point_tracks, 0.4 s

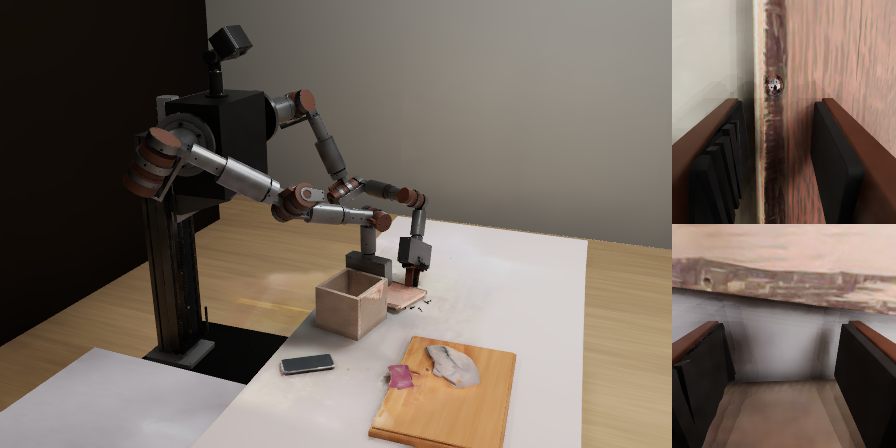R 105 238 1993, 3 94 34, 81 18 -55, 46. L 253 199 2105, -14 97 -18, -60 -23 -77, 26. Camera 936, 0 -94 -34
0: (368.6, 264.3, 1.952)
1: (360.5, 296.5, 2.011)
2: (378.0, 301.5, 1.975)
10: (415.5, 248.3, 2.127)
11: (408.0, 282.5, 2.088)
12: (415.0, 284.6, 2.123)

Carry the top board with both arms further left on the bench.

0: (368.6, 264.8, 1.953)
1: (360.5, 297.0, 2.013)
2: (378.2, 302.0, 1.976)
10: (415.6, 248.7, 2.127)
11: (408.0, 282.8, 2.088)
12: (415.0, 284.9, 2.123)
